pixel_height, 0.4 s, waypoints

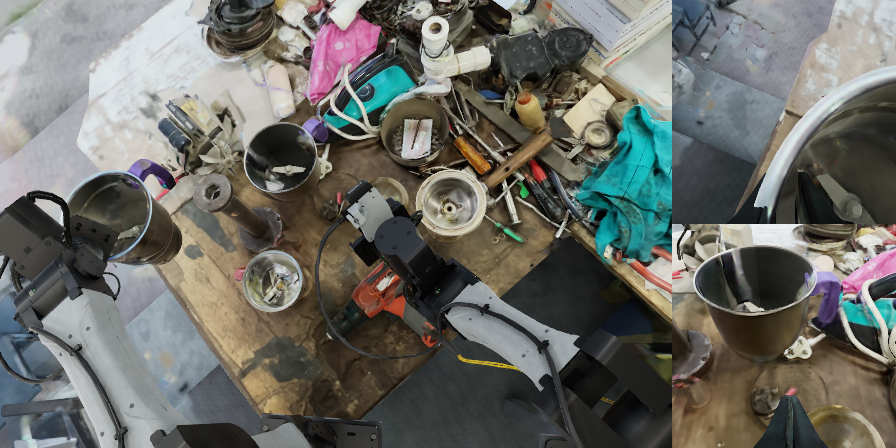R -94 752 227, -59 41 69, 76 -2 66, 0. L -498 634 147, -56 76 33, 42 -8 90, 13. Camera 937, -16 95 25, 99 17 0

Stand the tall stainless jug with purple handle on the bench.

R374202236507503509500 L104265243497494499487
